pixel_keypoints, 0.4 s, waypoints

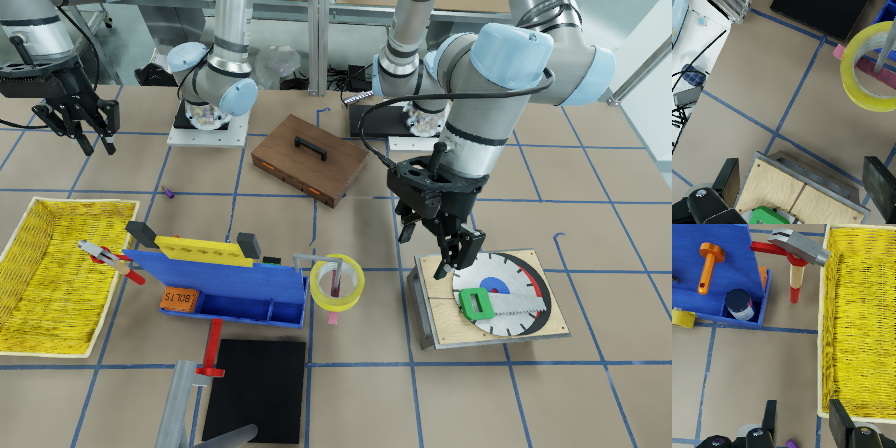R -471 -150 626, -2 75 66, -99 6 -9, 39. L 137 56 513, -16 78 60, -48 -59 65, 83. Camera 813, 5 -48 -87

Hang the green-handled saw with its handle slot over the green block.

R232294500278387500251389500 L672572668638569677659648719
